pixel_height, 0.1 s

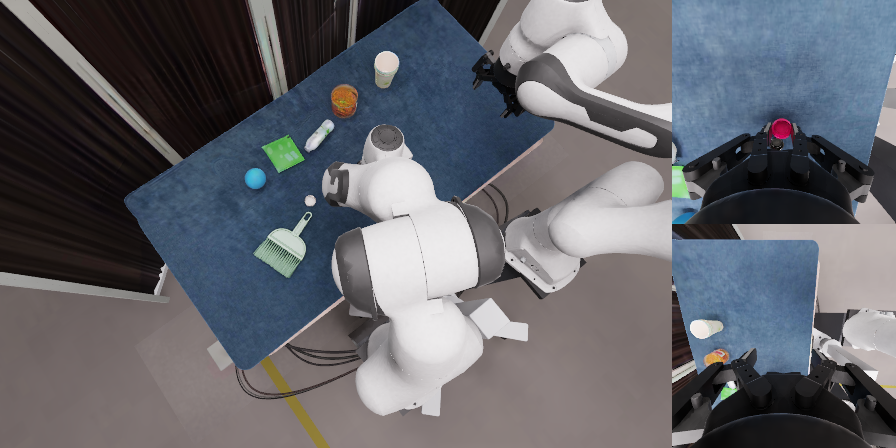R 361 829 496, 0 100 1, 62 1 -79, 85. L 111 1106 376, 0 100 0, 59 0 -81, 30. Camera 1144, 1 97 24, 100 -1 0

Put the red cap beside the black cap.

L372187033500500500471
